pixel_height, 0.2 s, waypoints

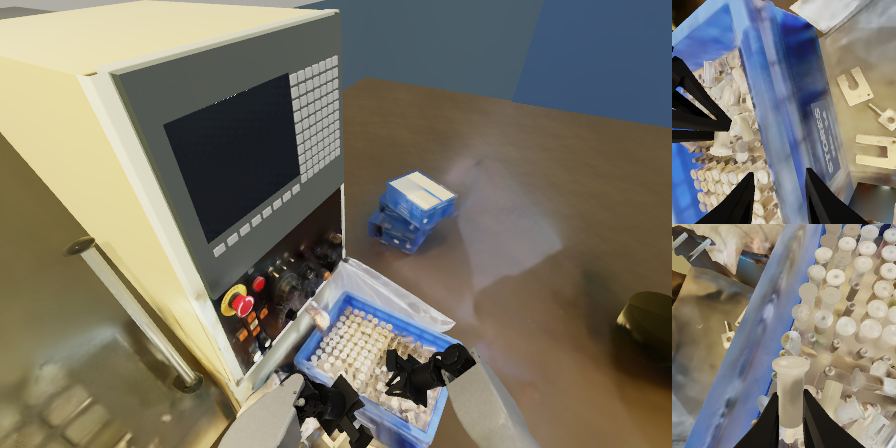R 114 866 367, -69 72 6, 19 10 98, 14. L 26 824 305, 54 82 18, -62 53 -58, 31. Base. Camera 1049, -2 65 76, 100 3 0

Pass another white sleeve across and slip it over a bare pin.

R392388189502492511494 L357410225501500500501 B500500500
